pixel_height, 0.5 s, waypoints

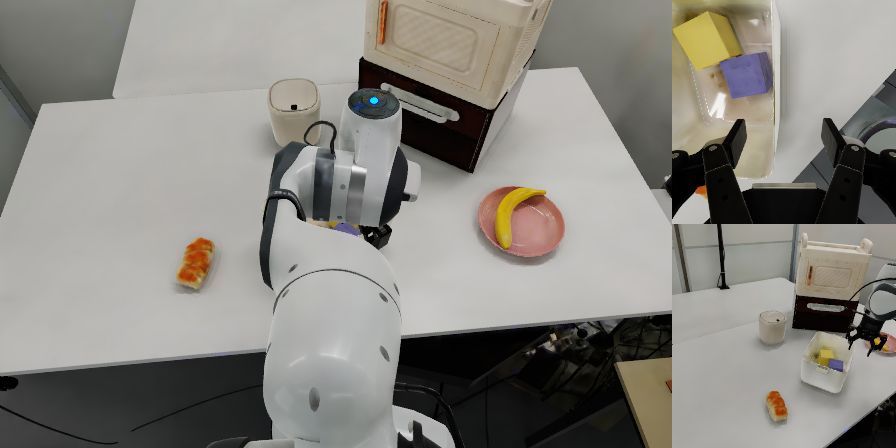R 35 768 501, -4 100 6, 58 7 -81, 72. Camera 944, -1 83 56, 100 1 0

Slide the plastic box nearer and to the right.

R354247116500500500491
